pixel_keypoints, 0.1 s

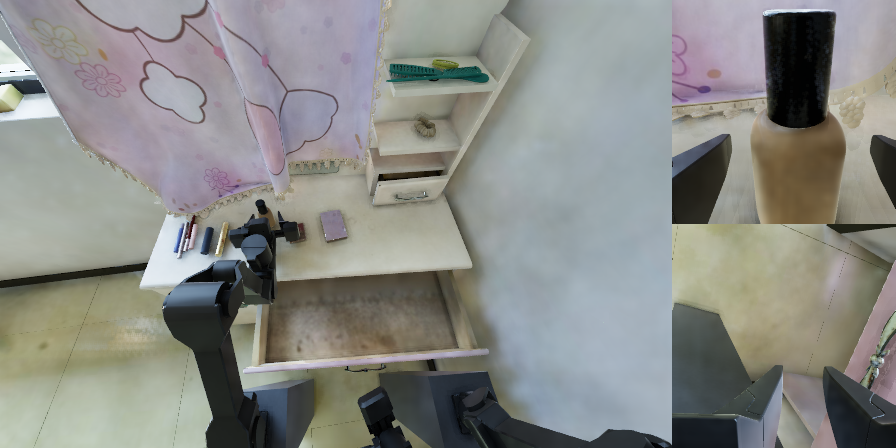R 97 445 539, -15 18 97, -38 -92 11, 21. L -211 -23 710, -16 -77 62, 99 -13 9, 71. Camera 640, 0 -53 -85

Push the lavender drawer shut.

R563850500546805499537774501 L430538501444487501417492502
